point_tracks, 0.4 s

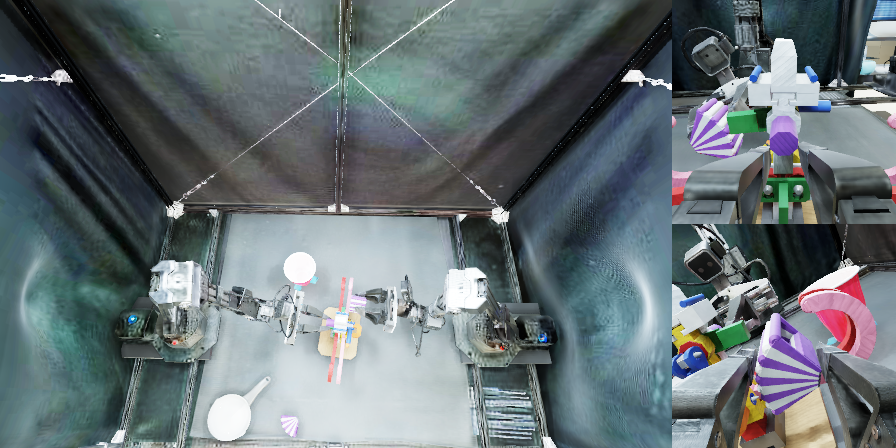R 68 235 1136, -97 -25 -5, 11 -59 80, 43. L -25 286 1092, 99 16 -4, -16 89 -43, 19. Camera 1240, 1 -44 -90
0: (396.9, 311.7, 1.141)
1: (357.8, 310.2, 1.110)
2: (359.2, 294.4, 1.161)
10: (286.5, 316.0, 1.096)
11: (326.1, 330.0, 1.083)
12: (328.5, 316.5, 1.100)

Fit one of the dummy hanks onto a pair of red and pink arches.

0: (394.8, 309.7, 1.142)
1: (355.8, 303.7, 1.132)
2: (356.3, 298.7, 1.148)
10: (286.5, 316.0, 1.096)
11: (326.5, 328.1, 1.085)
12: (328.2, 318.2, 1.098)
